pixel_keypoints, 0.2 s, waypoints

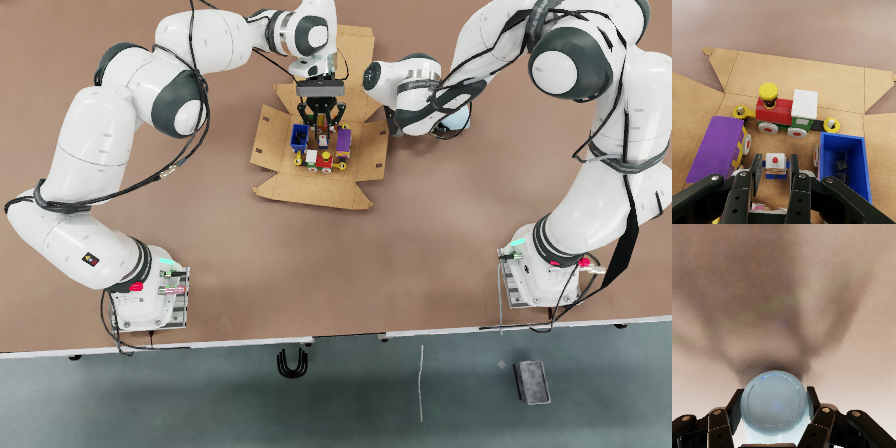R 320 -307 1263, 68 12 73, -16 -94 31, 64. L -39 -258 1220, 1 83 55, -100 1 1, 31. Camera 1139, -1 -31 -95

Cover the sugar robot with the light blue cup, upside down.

R586327500608356505604336495 L485303498479365498493365498
